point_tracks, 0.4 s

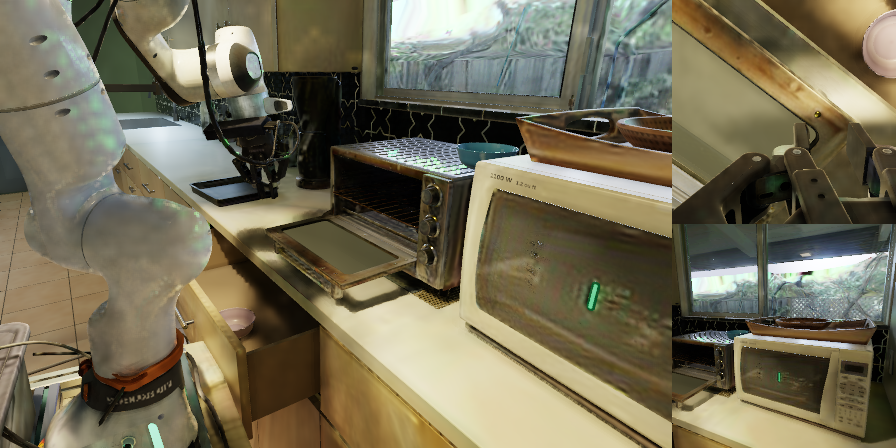R -156 -70 989, 15 93 33, -93 1 37, 30. Camera 685, 0 -94 -34
0: (257.0, 140.9, 0.949)
1: (277.4, 192.7, 0.979)
2: (258.4, 193.6, 0.998)

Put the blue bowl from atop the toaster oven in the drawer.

0: (277.2, 128.2, 0.910)
1: (300.4, 181.4, 0.943)
2: (279.0, 184.3, 0.956)
